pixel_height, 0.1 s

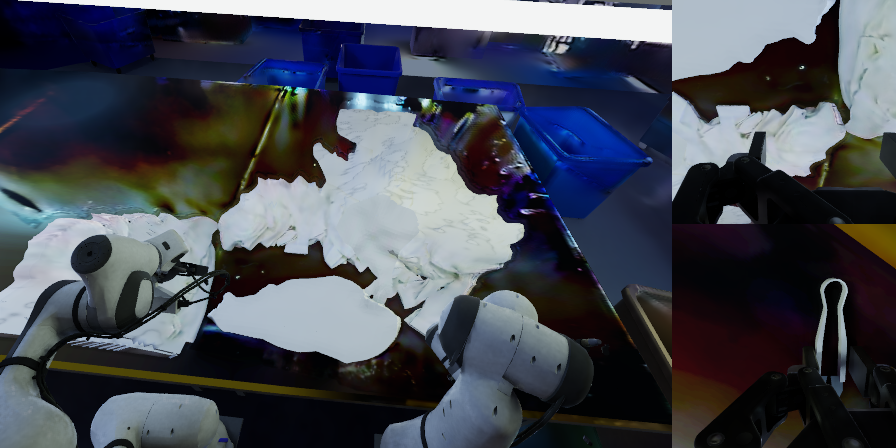R 458 1134 324, 0 100 0, -88 0 -47, 33. L -386 735 481, 5 87 49, -99 0 11, 89. Camera 1148, 2 74 67, 100 -3 0

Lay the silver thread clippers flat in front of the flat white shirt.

R457377015500500500501
